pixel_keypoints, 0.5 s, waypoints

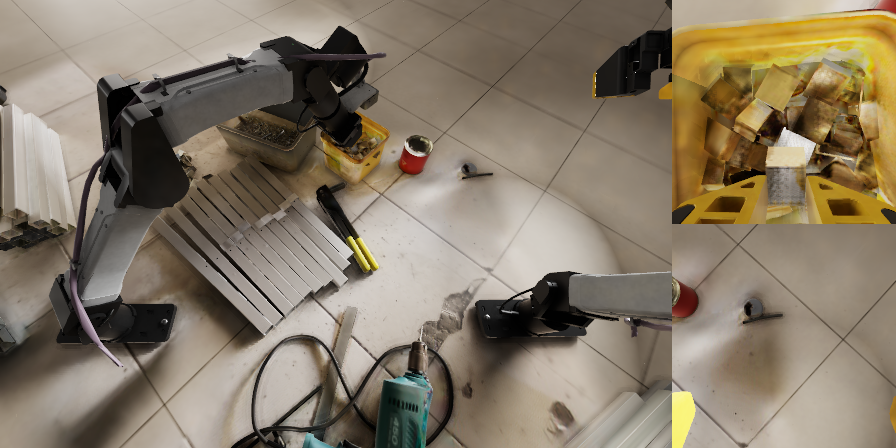R 434 -194 380, 0 -2 100, 100 1 0, 94. L 28 -207 616, 35 11 93, 69 64 -34, 17. Camera 552, 2 -47 -88

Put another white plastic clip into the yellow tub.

R896212500 L495322515519366514510355510
